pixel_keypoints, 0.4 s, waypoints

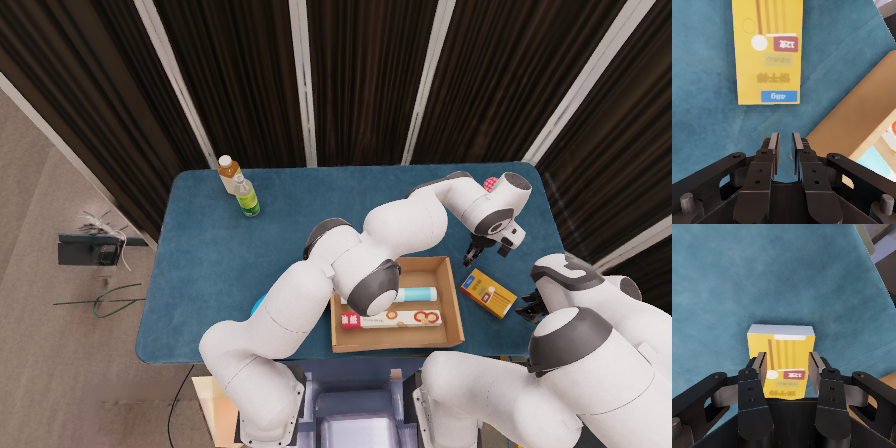R 549 236 1117, -23 27 93, -63 69 -36, 38. L 407 111 1171, -10 66 75, -64 53 -55, 13. Camera 1205, -1 -47 -88

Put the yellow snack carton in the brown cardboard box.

R719621513692611513682637511 L644524527627566523632553527
